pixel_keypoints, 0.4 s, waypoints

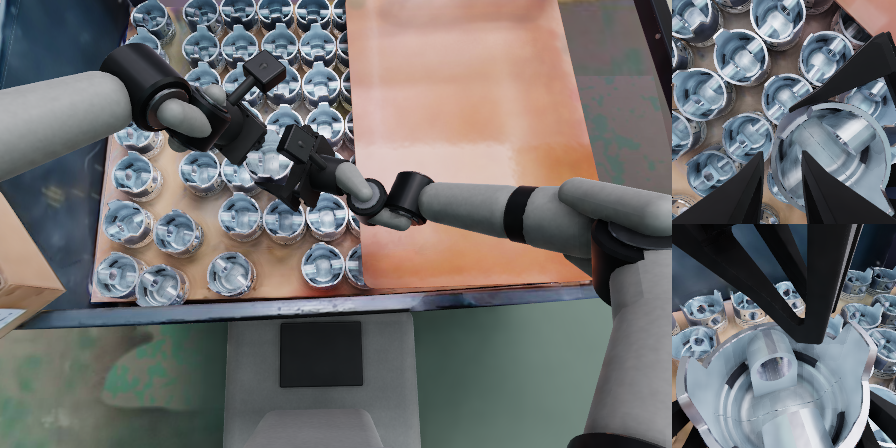R -107 -102 649, -89 -24 39, 34 -92 21, 81. L -130 -137 612, 23 -2 97, 72 68 -16, 24. Camera 810, 2 -23 -97

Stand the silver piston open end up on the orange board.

R513415516440426519461360515 L359335420414392435396355437
